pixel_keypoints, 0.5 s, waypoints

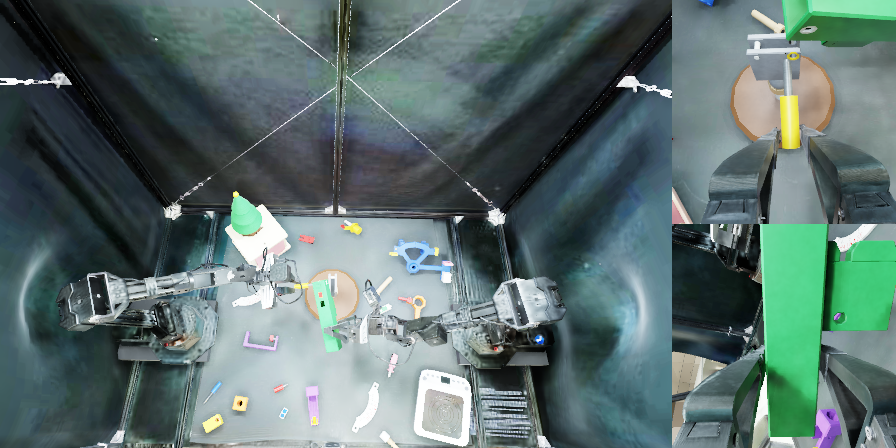R -16 284 1051, -96 0 28, 28 3 96, 36. L -117 183 1122, 75 23 62, 5 91 -40, 13. Camera 1256, 2 -44 -90

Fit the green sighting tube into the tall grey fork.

R541658512498640505498643471 L425584500461598502461588498
